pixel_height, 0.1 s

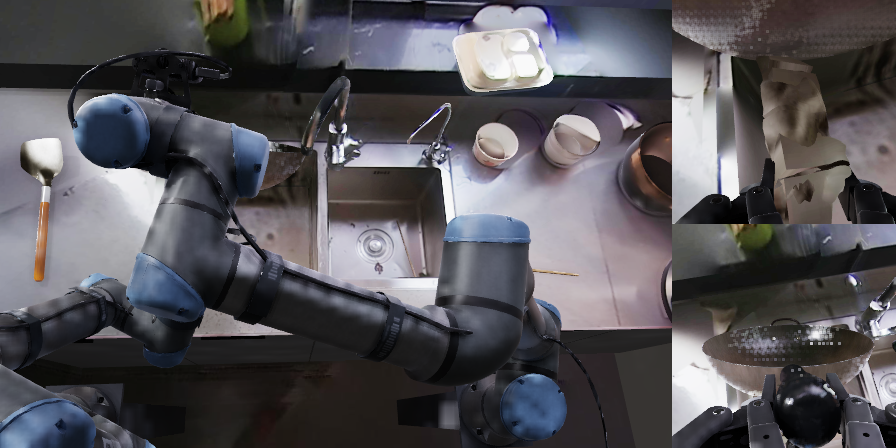R -174 719 441, 7 83 55, 99 0 -12, 36. L -214 1075 393, -9 72 69, 97 23 -11, 40. Camera 1396, 7 93 36, 100 -8 0

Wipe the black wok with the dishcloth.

R194126677500500500464 L196227319503500509462
